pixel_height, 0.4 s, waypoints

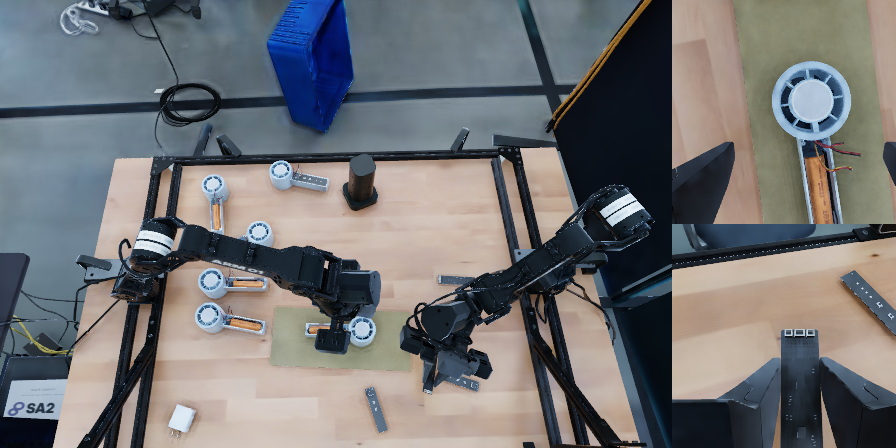R 194 977 98, -32 68 -66, -94 -15 30, 19. L 22 926 218, 32 94 -10, -17 -5 -98, 79. Camera 1035, 0 91 42, 100 0 0

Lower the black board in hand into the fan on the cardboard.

R440336110493498540485 L327302127496533463462
